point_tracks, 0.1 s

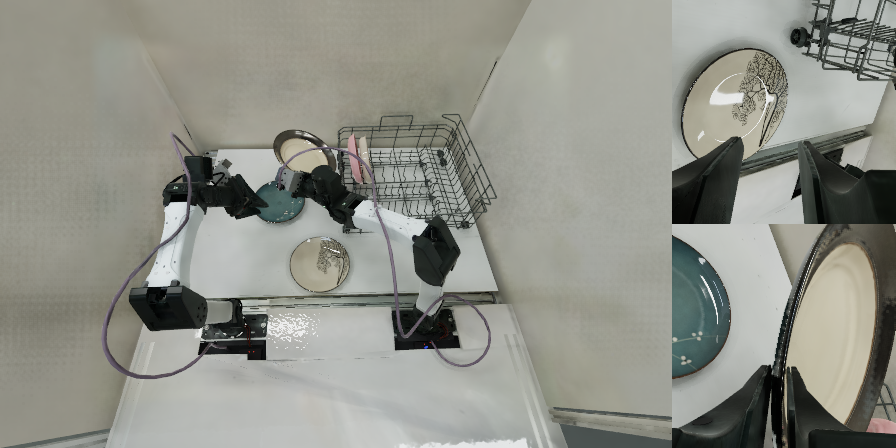R -116 -153 885, -69 -48 54, 37 -88 -30, 9. L -228 -52 828, 51 -8 86, 70 -55 -46, 34. Camera 952, 2 -51 -86
0: (324.8, 191.8, 0.820)
1: (298.1, 180.2, 0.889)
2: (301.1, 171.8, 0.881)
10: (225.5, 207.5, 0.725)
11: (264.8, 201.2, 0.816)
12: (254.5, 211.7, 0.841)

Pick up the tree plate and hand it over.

0: (330.7, 183.0, 0.786)
1: (302.7, 168.8, 0.850)
2: (305.3, 162.8, 0.845)
10: (227.1, 213.2, 0.745)
11: (266.4, 208.4, 0.833)
12: (256.3, 218.5, 0.858)
